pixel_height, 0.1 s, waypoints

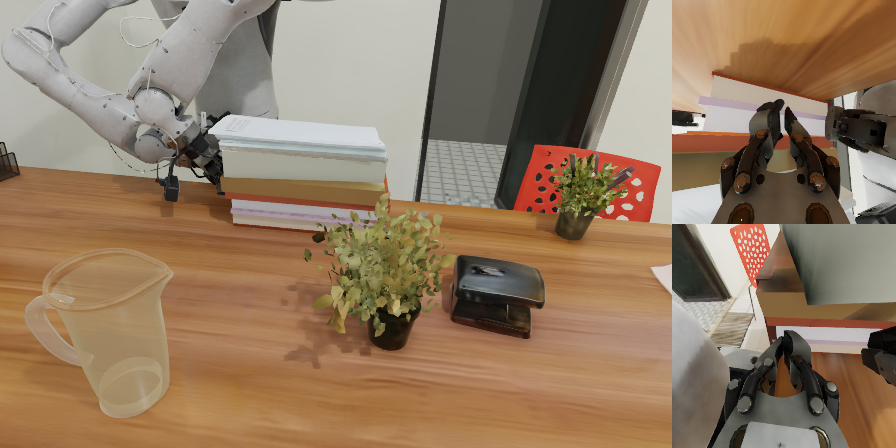R -198 449 1034, 97 23 -6, -6 0 -100, 0. L -225 445 930, 54 82 16, -37 6 93, 0. Camera 498, 2 50 87, 100 -4 0

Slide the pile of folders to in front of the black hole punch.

R257171053500501499500 L240188052499498497500
